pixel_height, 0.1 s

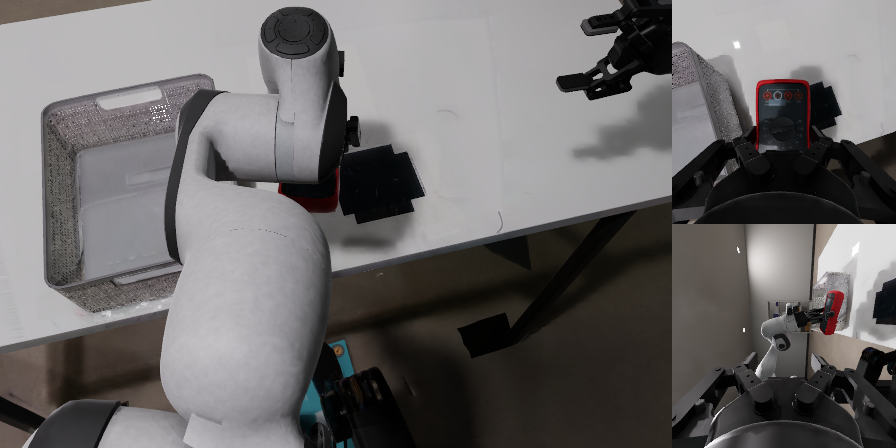R 296 529 555, -98 0 -19, 0 100 0, 85. L -35 731 574, 2 95 30, 100 0 -6, 81. Camera 901, 0 86 51, 100 0 0

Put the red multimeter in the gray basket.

R575057372 L290143196500500500460
